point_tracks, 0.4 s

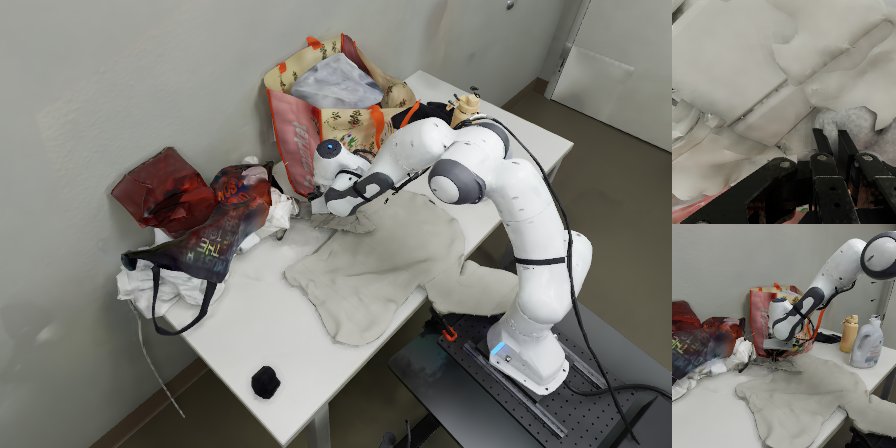R -30 -58 1608, -3 43 90, -99 8 -7, 10. Camera 1218, 0 -65 -76
0: (327.7, 189.1, 1.500)
1: (331.6, 206.5, 1.609)
2: (322.8, 207.2, 1.607)

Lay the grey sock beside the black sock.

0: (328.7, 186.8, 1.469)
1: (331.1, 204.7, 1.578)
2: (325.0, 205.2, 1.577)
